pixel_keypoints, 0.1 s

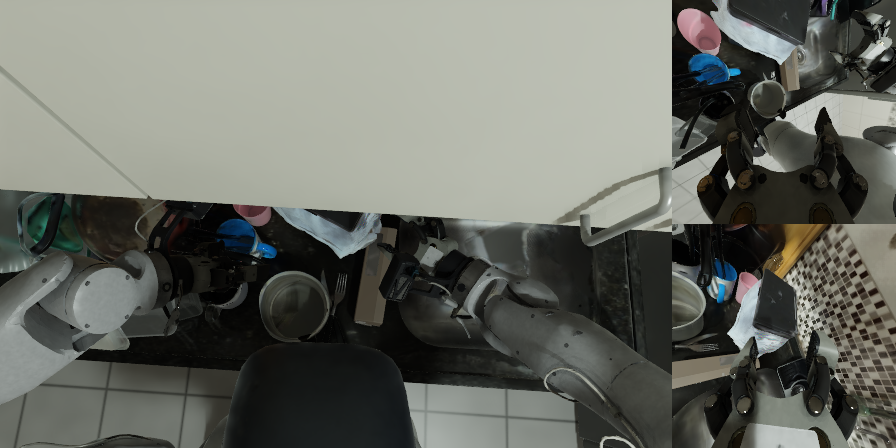R 91 4 868, -72 -52 45, 35 -84 -41, 69. L -141 62 795, 59 -7 80, 80 12 -58, 82. Camera 1112, 0 -25 -97

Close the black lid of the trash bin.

done
